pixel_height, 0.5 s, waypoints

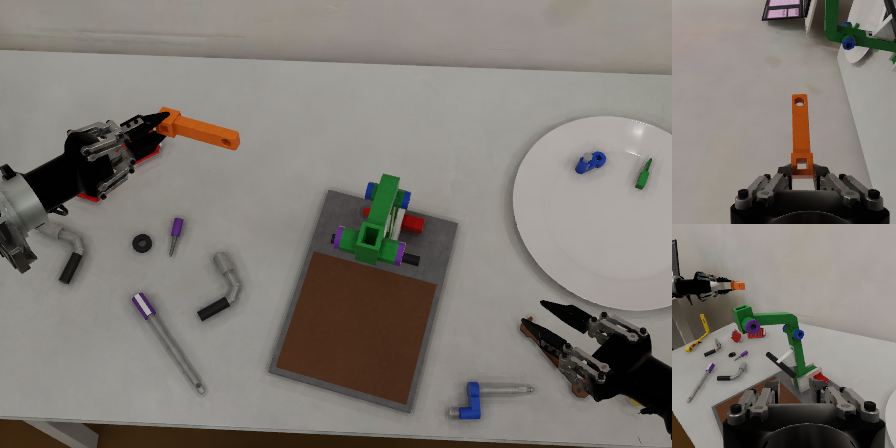R 231 872 287, -68 36 64, 72 16 67, 35. L -209 833 515, 77 13 62, 0 98 -21, 24. Camera 1092, 0 91 42, 100 0 0

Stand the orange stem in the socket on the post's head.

R540316220500500500501 L185129281525522512476
